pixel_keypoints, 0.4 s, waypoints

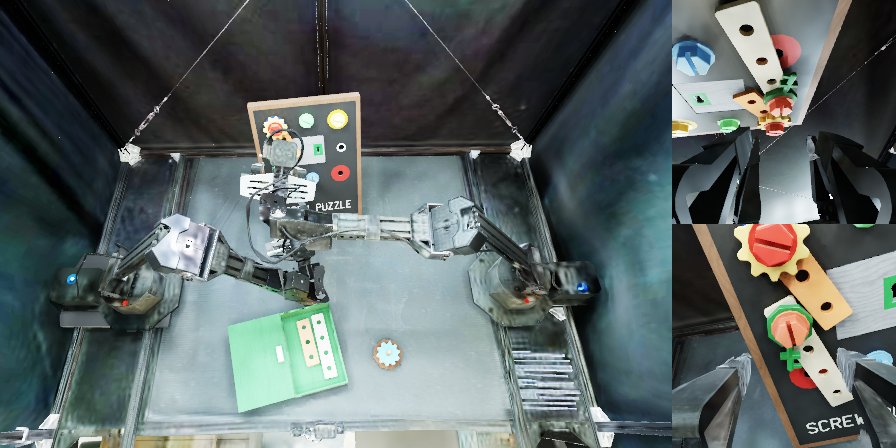R -131 -127 862, -13 -60 79, 97 8 21, 59. L -114 -50 901, -26 -96 13, -96 25 -12, 45. Camera 962, 0 -44 -90

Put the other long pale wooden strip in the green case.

R441451531423406527460412527 L472531535442467530471454519
